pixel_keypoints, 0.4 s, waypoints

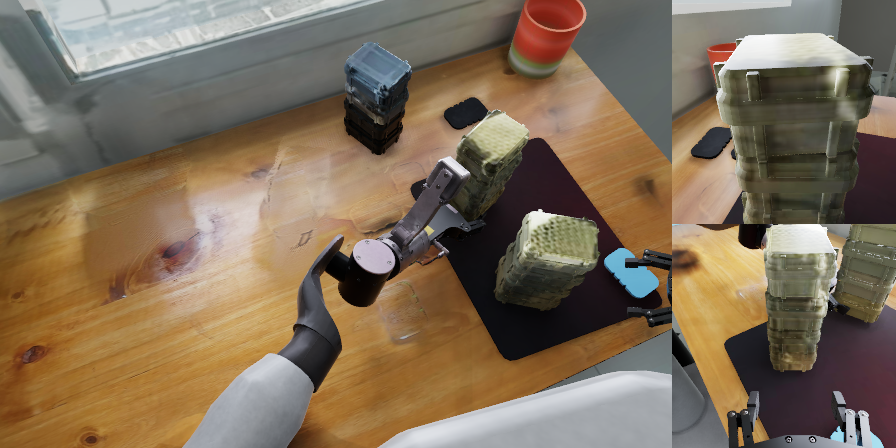R 426 89 763, -89 3 45, 21 -86 47, 69. L 209 -32 890, 68 -39 62, 69 64 -34, 62. Camera 799, 0 -47 -88

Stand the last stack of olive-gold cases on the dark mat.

R882596500801640499798550501 L584519510646503508605451512
